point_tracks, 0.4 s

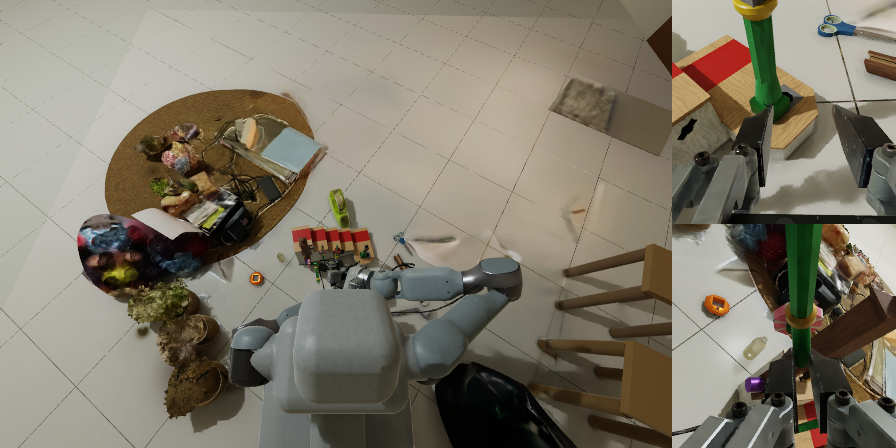R -74 165 1097, -81 -16 56, 4 -97 -22, 10. L 134 204 1361, 50 -44 75, 81 54 -22, 39. Camera 1453, 2 -41 -91
0: (342.2, 272.5, 1.030)
1: (317.7, 268.2, 1.101)
2: (317.9, 261.3, 1.094)
10: (351.8, 278.7, 1.271)
11: (367.6, 268.0, 1.354)
12: (357.8, 261.2, 1.367)

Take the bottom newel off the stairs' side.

0: (342.2, 272.5, 1.030)
1: (317.7, 267.1, 1.100)
2: (317.8, 262.4, 1.095)
10: (352.1, 269.4, 1.290)
11: (367.1, 258.8, 1.374)
12: (357.0, 252.5, 1.387)
